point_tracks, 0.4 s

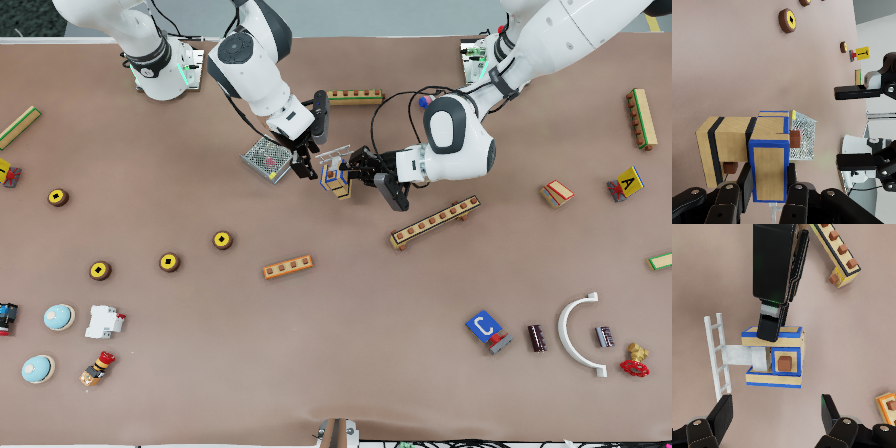R -53 -147 984, 35 45 82, -3 88 -47, 76. L 29 -135 1017, -82 0 58, -48 -55 -68, 31. Camera 1038, -2 -35 -94
0: (293.0, 133.3, 0.885)
1: (315.6, 148.7, 1.006)
2: (313.4, 180.5, 0.962)
10: (389.6, 166.8, 0.948)
11: (342.7, 164.4, 1.000)
12: (351.9, 177.2, 1.034)

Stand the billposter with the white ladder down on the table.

0: (296.5, 123.9, 0.885)
1: (315.7, 144.5, 1.007)
2: (313.2, 174.2, 0.956)
10: (385.7, 162.9, 0.948)
11: (341.2, 165.7, 1.007)
12: (345.2, 170.4, 1.022)
